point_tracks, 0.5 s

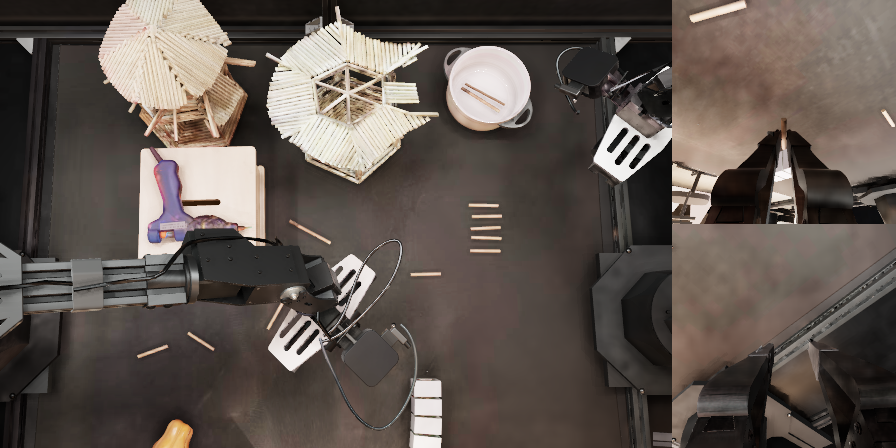R 358 -94 793, 1 18 98, 64 -76 13, 25. L 9 140 797, 30 42 86, 67 -73 13, 3. Camera 871, 1 -16 -99
0: (655.1, 120.6, 0.675)
1: (598.2, 165.2, 0.790)
2: (618.1, 139.7, 0.796)
10: (312.7, 301.2, 0.694)
11: (348.4, 323.1, 0.798)
12: (336.7, 336.3, 0.795)

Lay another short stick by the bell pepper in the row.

0: (655.1, 120.6, 0.675)
1: (597.9, 165.6, 0.790)
2: (618.2, 139.7, 0.796)
10: (360.5, 279.1, 0.699)
11: (396.2, 298.5, 0.802)
12: (388.9, 311.6, 0.799)
